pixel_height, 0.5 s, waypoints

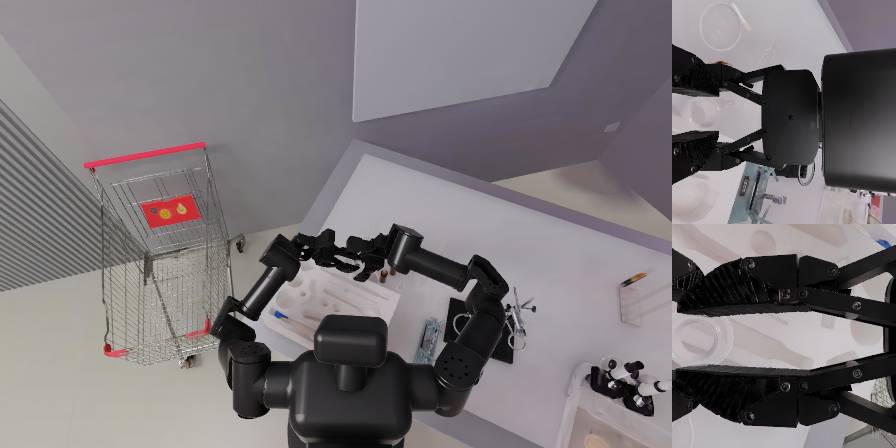R 66 1252 578, -42 91 2, 5 0 100, 52. L 57 1191 582, 85 53 -4, -5 1 -100, 31. Camera 1478, -1 85 53, 100 1 0

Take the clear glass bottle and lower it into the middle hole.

R357271226500500500513 L356263287500500500489
